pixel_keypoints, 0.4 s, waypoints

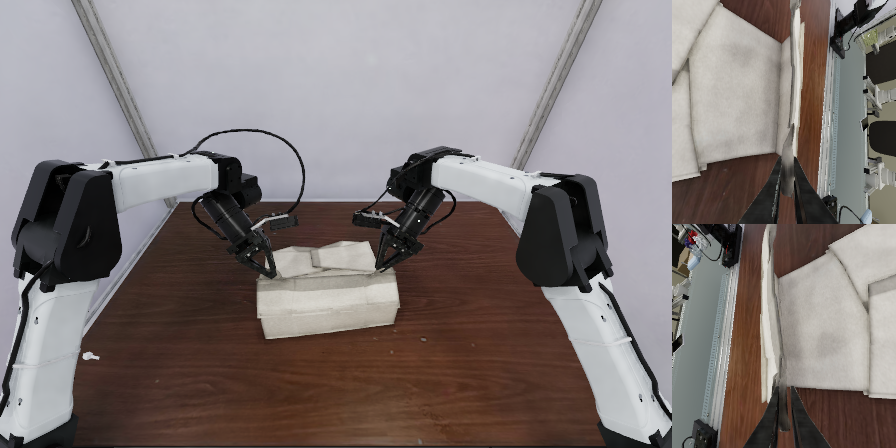R 96 89 604, -53 83 14, -5 -19 98, 11. L -133 99 582, 58 81 9, 13 2 -99, 11. Camera 575, 0 -77 -63

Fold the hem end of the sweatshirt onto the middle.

R574493564541557561539554541 L405500585439563583440561562
